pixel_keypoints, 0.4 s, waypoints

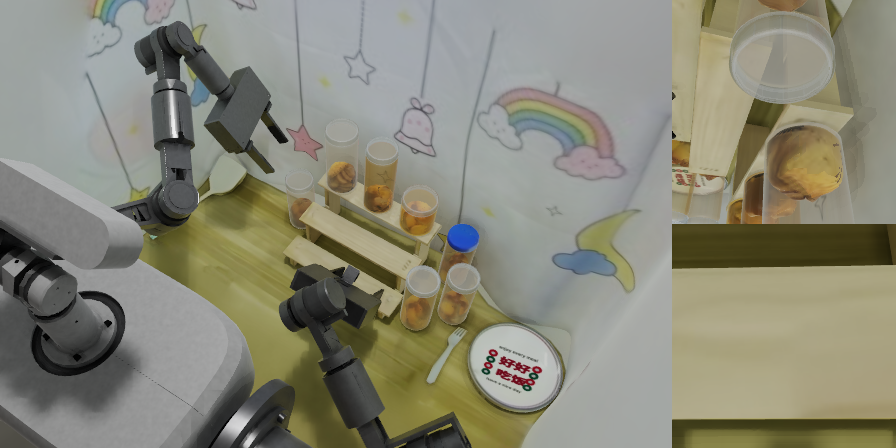R 52 132 1272, 40 -8 91, 83 45 -33, 94. L -136 -156 1266, 49 61 63, 27 -79 55, 83. Camera 1176, -1 -57 -82

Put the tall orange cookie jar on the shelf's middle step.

R502601499502568499545605499 L411357526454385520438438518
